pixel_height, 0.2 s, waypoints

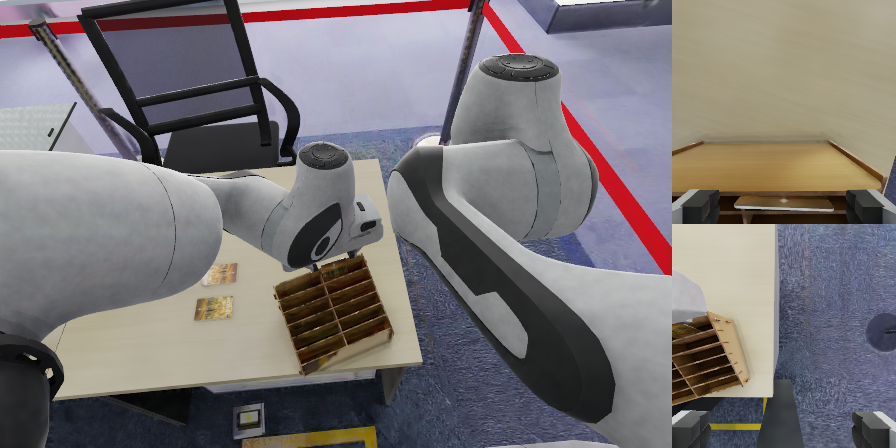R 166 468 317, 2 100 1, 100 -2 9, 78. L -30 620 367, 0 100 0, 93 0 36, 69. Camera 777, -3 81 59, 100 4 0

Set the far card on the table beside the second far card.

L334261151500502499499
